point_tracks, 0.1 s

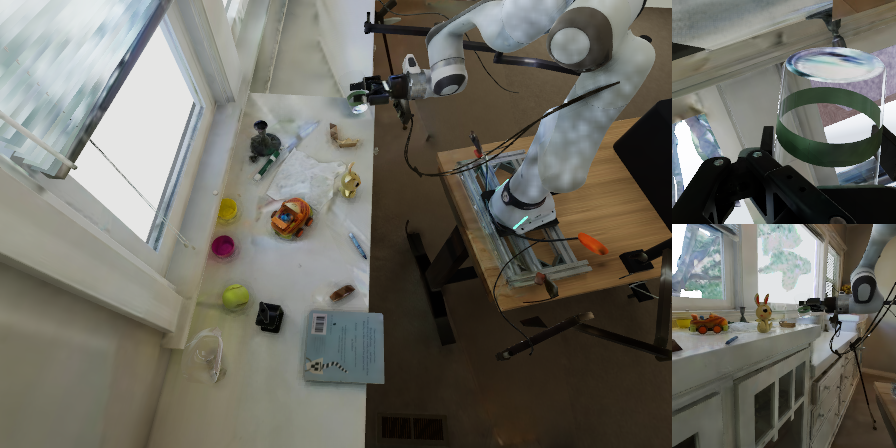R 53 -408 1125, -99 13 -3, 11 72 -69, 72. Camera 914, 0 -45 -89
0: (391.1, 88.1, 1.129)
1: (350.9, 86.0, 1.157)
2: (355.2, 99.9, 1.094)

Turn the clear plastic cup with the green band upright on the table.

0: (391.2, 94.4, 1.146)
1: (352.0, 83.8, 1.148)
2: (356.1, 105.4, 1.108)
